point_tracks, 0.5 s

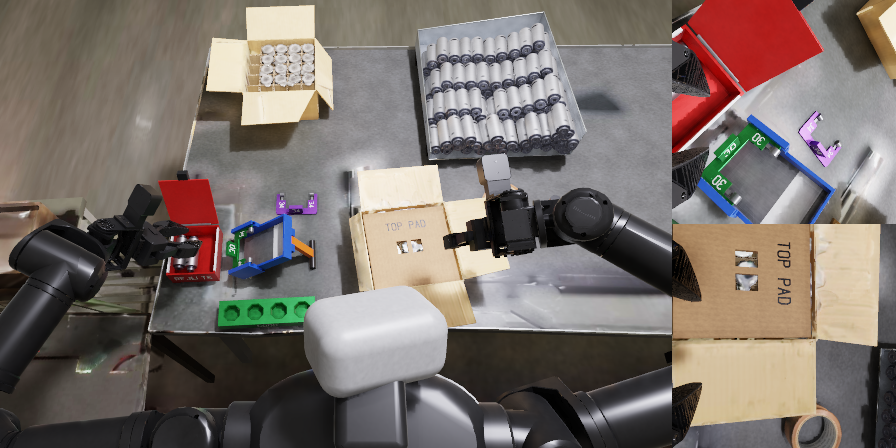R 276 36 1010, -2 14 99, 99 -12 4, 69. L -326 30 1106, 44 -6 90, 74 58 -33, 43. Camera 1153, -1 -46 -89
0: (488.6, 234.6, 0.892)
1: (448.0, 244.1, 1.009)
2: (490.4, 239.0, 1.012)
10: (151.0, 242.0, 0.999)
11: (201.2, 245.6, 1.096)
12: (183.2, 229.1, 1.117)

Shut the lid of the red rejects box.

0: (491.2, 234.0, 0.889)
1: (450.0, 243.2, 1.006)
2: (492.8, 238.3, 1.009)
10: (154.4, 190.7, 0.985)
11: (192.1, 191.4, 1.102)
12: (164.6, 188.3, 1.107)
